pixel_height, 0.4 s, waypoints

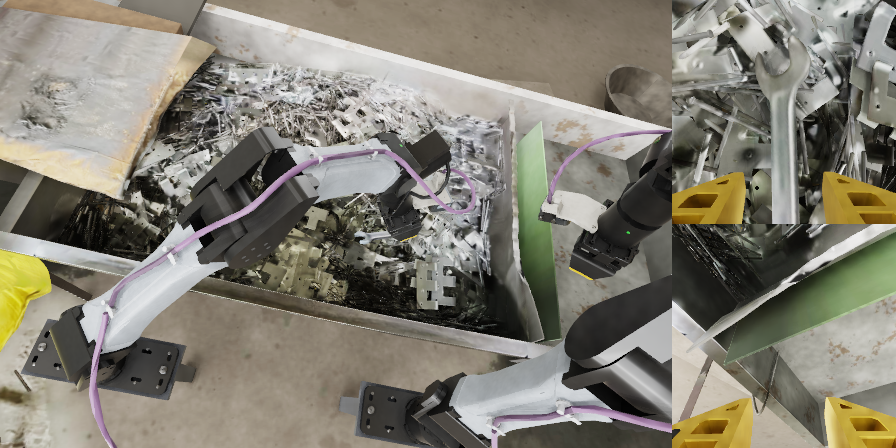R 486 488 194, 18 98 -13, 61 -1 80, 33. L 250 659 312, 42 91 -3, 24 -14 -96, 35. Camera 752, 15 90 41, 99 -17 0

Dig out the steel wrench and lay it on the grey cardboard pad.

R583257263500500500501 L395230065482497500497
